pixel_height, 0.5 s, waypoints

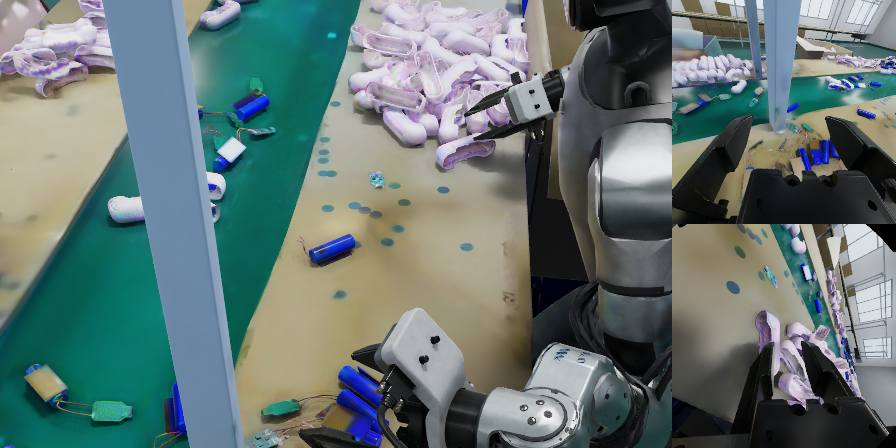R 196 663 1104, -86 49 11, -35 -74 58, 29. L 3 554 503, -83 27 50, 49 -9 87, 82. Camera 721, 0 60 80, 100 0 0

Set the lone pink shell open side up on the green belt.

R465138037500503500499 L340395168
